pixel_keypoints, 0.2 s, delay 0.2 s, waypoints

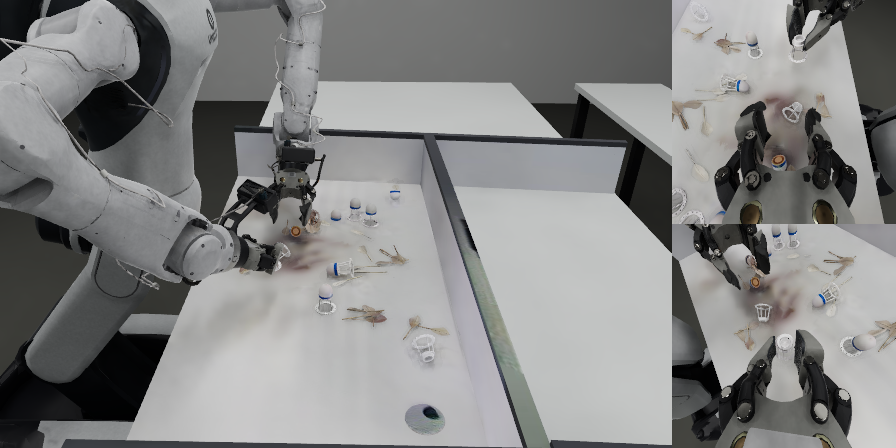R -122 57 1085, 45 7 89, 82 37 -44, 25. L -99 -12 1210, -2 85 -53, -100 -5 -6, 52. Camera 653, 0 -88 -48

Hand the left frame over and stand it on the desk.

R382575501420572494428577503 L463424488433493501469498489
